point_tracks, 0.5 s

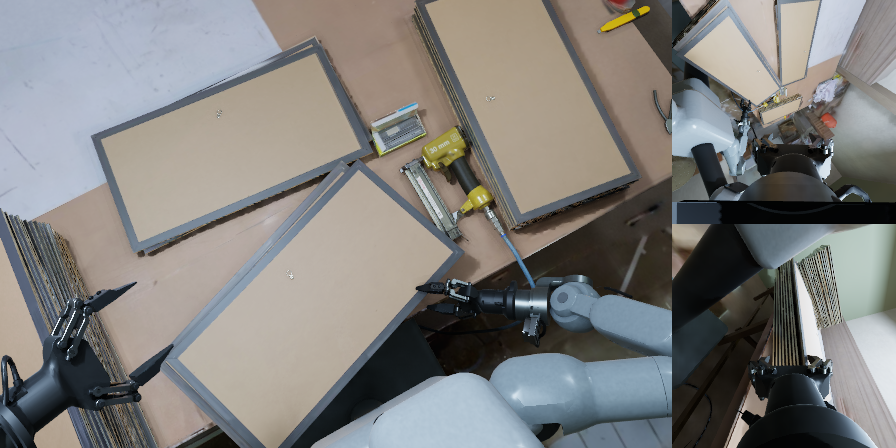R 186 157 1297, -91 0 42, -36 -52 -77, 89. L -217 109 714, 58 -48 65, -39 -87 -29, 89. Camera 1363, 0 -23 -97
0: (480.5, 301.1, 1.246)
1: (429.9, 308.7, 1.339)
2: (417.1, 286.5, 1.255)
10: (60.6, 384.0, 0.636)
11: (127.7, 277.3, 0.698)
12: (172.8, 354.7, 0.730)

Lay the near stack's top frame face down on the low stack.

0: (501.0, 307.3, 1.252)
1: (451.3, 313.0, 1.351)
2: (437.8, 290.9, 1.269)
10: (60.7, 383.8, 0.636)
11: (127.8, 277.2, 0.698)
12: (172.9, 354.6, 0.730)
